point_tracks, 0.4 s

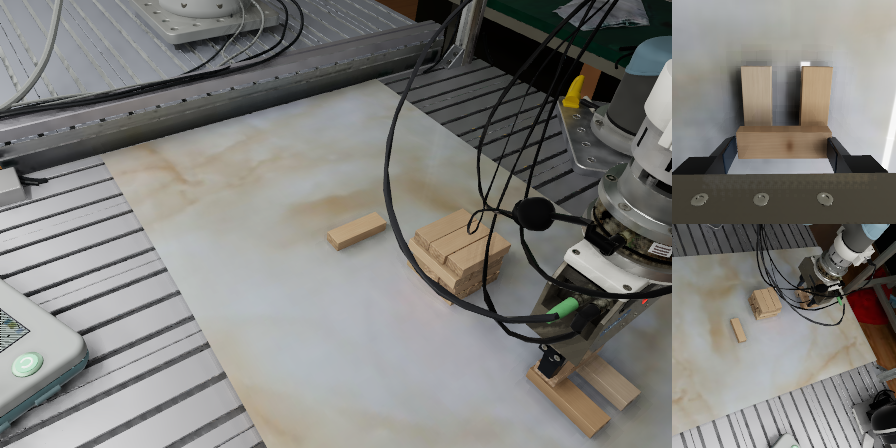R 226 120 494, -6 74 67, -82 34 -46, 74. Camera 443, 6 -74 -67
0: (626.8, 263.0, 0.414)
1: (600.7, 328.4, 0.516)
2: (540.5, 373.0, 0.473)

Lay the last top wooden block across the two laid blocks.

0: (625.5, 265.0, 0.416)
1: (605.5, 326.0, 0.521)
2: (532.8, 378.7, 0.470)
